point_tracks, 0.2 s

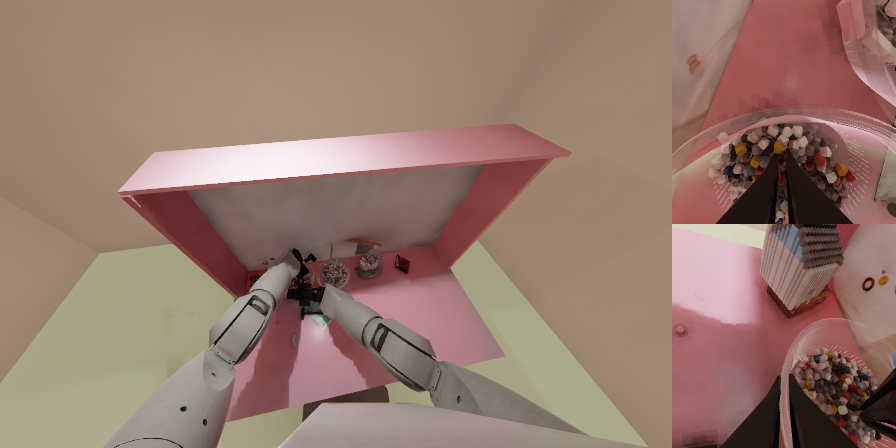R -213 352 940, -79 21 57, 2 -93 37, 7. L -185 280 1040, 9 60 79, 64 58 -51, 7. Base. Camera 1003, 0 -66 -75
0: (310.6, 294.5, 0.871)
1: (293.2, 297.3, 0.935)
2: (293.8, 291.4, 0.945)
10: (297.1, 265.3, 0.945)
11: (303.9, 276.4, 1.034)
12: (301.2, 272.9, 1.047)
base: (0.000, 0.000, 0.000)

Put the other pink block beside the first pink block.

0: (310.8, 294.4, 0.871)
1: (293.7, 296.8, 0.937)
2: (294.1, 292.1, 0.945)
10: (297.3, 265.5, 0.945)
11: (303.7, 276.0, 1.035)
12: (301.7, 273.4, 1.045)
